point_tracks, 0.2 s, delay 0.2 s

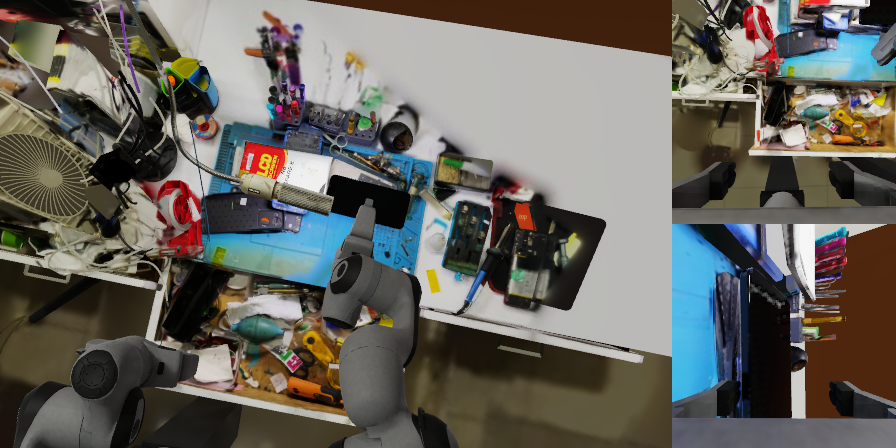R 70 -23 1442, 23 -83 51, 12 -49 -86, 77. L -357 253 1187, 1 10 100, 99 16 -2, 78. Camera 1522, 0 -10 -99
0: (354.4, 258.0, 1.382)
1: (362.2, 224.6, 1.484)
2: (368.8, 203.7, 1.400)
10: (131.7, 361.4, 1.068)
11: (177.4, 357.7, 1.186)
12: (128.1, 349.6, 1.189)

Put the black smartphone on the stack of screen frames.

0: (354.2, 256.6, 1.380)
1: (362.6, 223.9, 1.484)
2: (369.1, 202.5, 1.400)
